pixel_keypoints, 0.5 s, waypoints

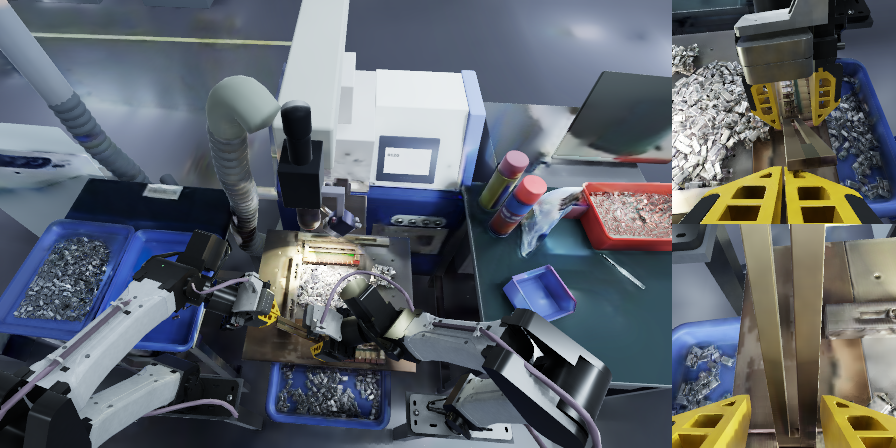R -41 251 769, -76 34 55, 7 -80 59, 35. L -125 182 708, 81 40 42, -15 84 -52, 0. Camera 872, 1 -55 -84

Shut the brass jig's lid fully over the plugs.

R527652490481688488483645491 L381614504437650500439636500
